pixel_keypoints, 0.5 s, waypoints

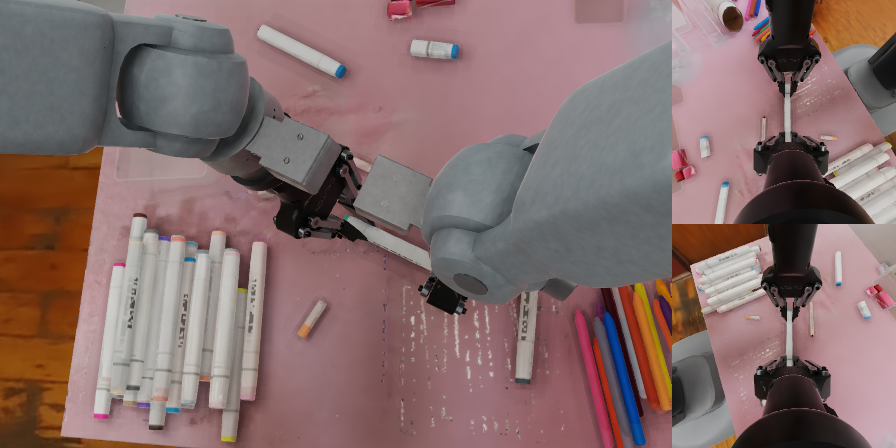R 108 44 859, 3 15 99, 47 -88 12, 14. L 29 6 897, 48 36 80, -48 87 -11, 13. Camera 855, -28 -27 -92

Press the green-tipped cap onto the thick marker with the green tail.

R628551507609586507619558505 L470441505526527505536501503
